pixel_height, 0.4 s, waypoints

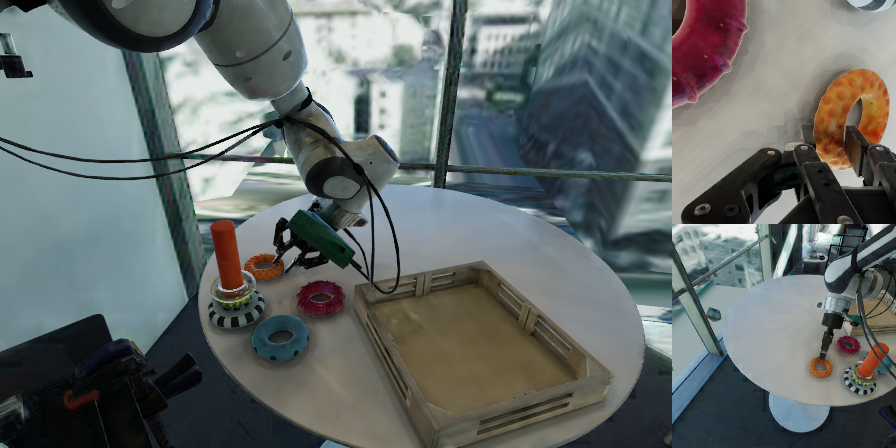R -122 471 690, -61 78 11, -77 -62 15, 29. Camera 495, -1 48 88, 100 1 0

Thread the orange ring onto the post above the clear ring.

R281264022499501499499
